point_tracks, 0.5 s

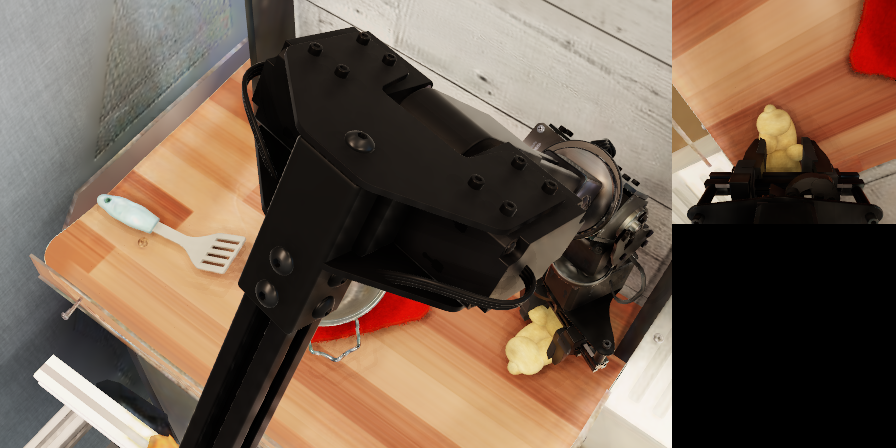R 150 71 661, 1 52 85, -42 -77 48, 30. Camera 618, 0 -52 -86
0: (591.0, 237.1, 0.559)
1: (572.3, 355.9, 0.650)
2: (534.1, 296.7, 0.673)

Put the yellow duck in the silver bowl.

0: (579.5, 206.4, 0.538)
1: (560.8, 327.4, 0.631)
2: (525.0, 275.9, 0.651)
